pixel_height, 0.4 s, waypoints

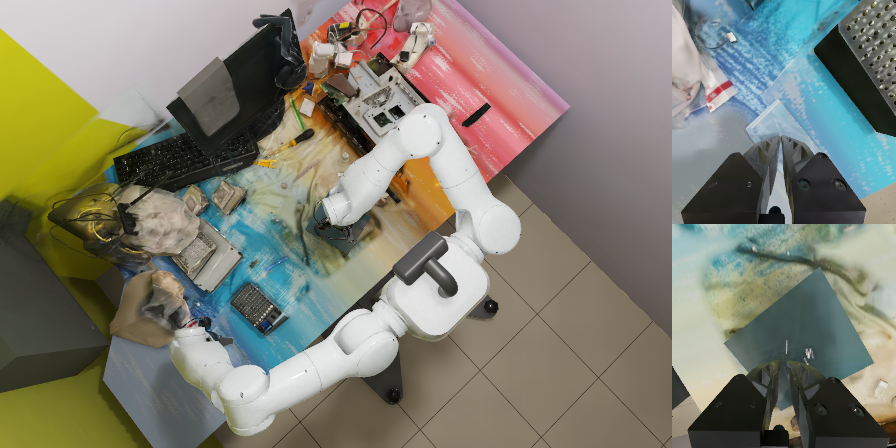R 18 1431 291, 0 100 -1, -36 1 93, 10. L -389 1455 -86, 0 100 0, 99 0 11, 1. Camera 1494, -1 98 20, 100 1 0

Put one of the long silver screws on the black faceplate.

R344224064500500500499 L216343035500499500499
